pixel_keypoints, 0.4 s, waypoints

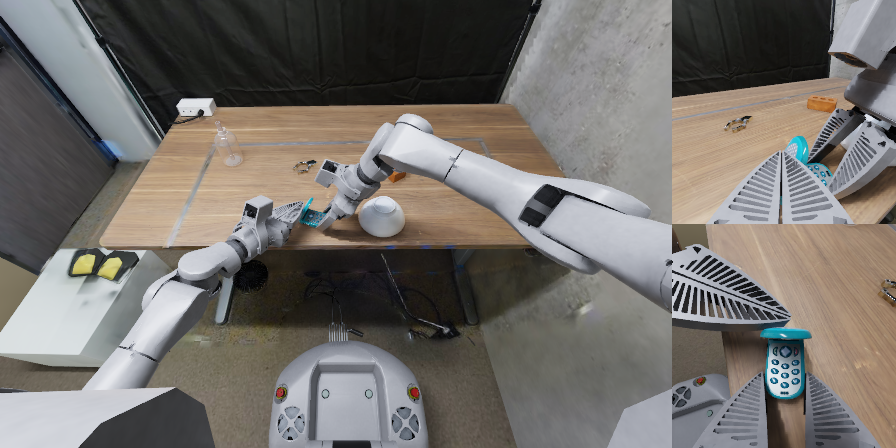R -36 -13 802, -44 41 80, 31 -77 56, 50. L -102 -51 771, 46 -44 77, 87 38 -30, 0. Base. Head 0 53. Camera 658, -1 -60 -80

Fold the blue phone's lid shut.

R506464500485505504491482496 L446507502474481502469477502 B500500500 E500499
